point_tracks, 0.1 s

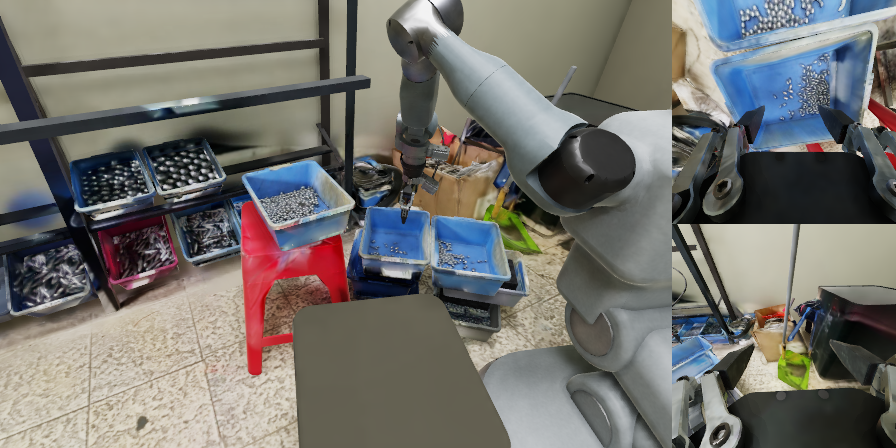R 821 -200 1056, -41 -28 87, 91 -25 34, 101. L 219 -27 1147, 0 81 59, -35 55 -76, 74. Camera 984, 0 -81 -59
0: (671.9, 160.0, 0.952)
1: (608.0, 158.6, 1.035)
2: (635.0, 150.5, 1.077)
10: (410.9, 181.6, 1.077)
11: (403.0, 223.5, 1.112)
12: (409.1, 207.4, 1.183)

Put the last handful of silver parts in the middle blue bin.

10: (411.8, 175.4, 1.065)
11: (402.7, 220.4, 1.089)
12: (410.6, 199.8, 1.181)
